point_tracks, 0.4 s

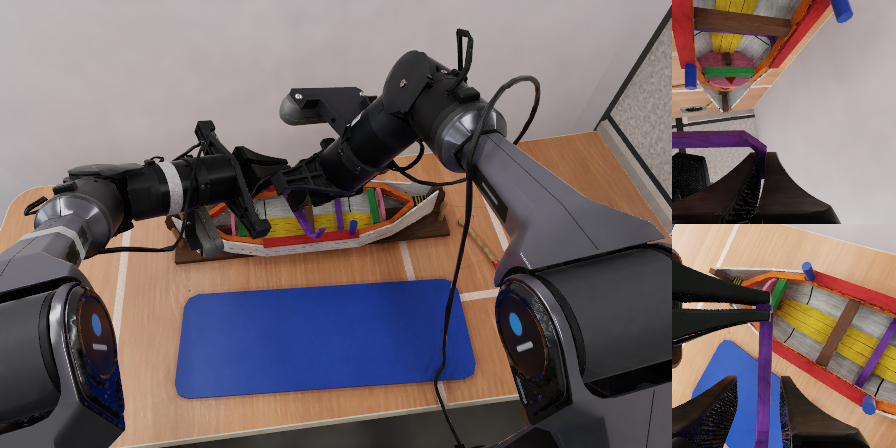R -37 -33 589, -55 38 74, 73 -21 65, 27. L -75 -70 610, 74 -20 64, -50 -80 33, 4. Camera 646, 0 -56 -83
0: (363.1, 149.9, 0.500)
1: (291.4, 201.1, 0.573)
2: (320.5, 194.6, 0.604)
10: (192.1, 183.6, 0.533)
11: (274.3, 163.6, 0.614)
12: (282.7, 177.4, 0.606)

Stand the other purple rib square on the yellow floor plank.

0: (352.4, 158.2, 0.517)
1: (284.3, 207.0, 0.591)
2: (313.0, 200.6, 0.621)
10: (192.1, 183.6, 0.533)
11: (275.0, 164.7, 0.613)
12: (282.0, 176.4, 0.607)
